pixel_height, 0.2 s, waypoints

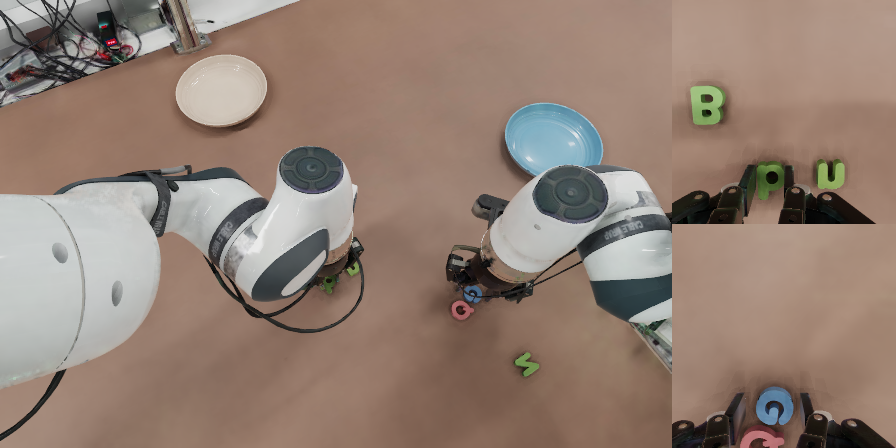R 250 742 216, 1 100 -1, 94 -1 -33, 46. L -10 739 236, 1 100 0, 87 -1 49, 23. Camera 759, 0 91 42, 100 -1 0

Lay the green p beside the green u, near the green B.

R475292017500501500460 L329276020501501501514
